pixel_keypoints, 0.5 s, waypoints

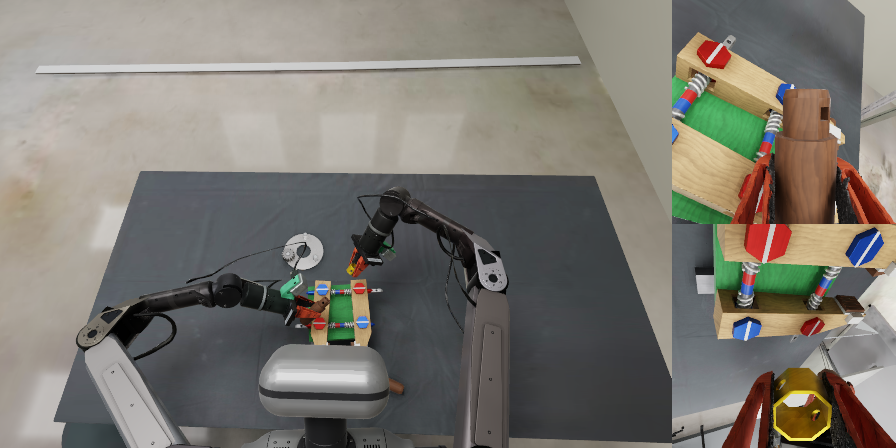R 47 121 1038, -40 79 47, 31 60 -73, 26. L -57 228 1009, 87 29 40, 22 49 -84, 29. Camera 1212, -2 -50 -87

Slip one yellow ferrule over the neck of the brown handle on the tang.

R533537489505584463507591479 L436615500479632512478626488
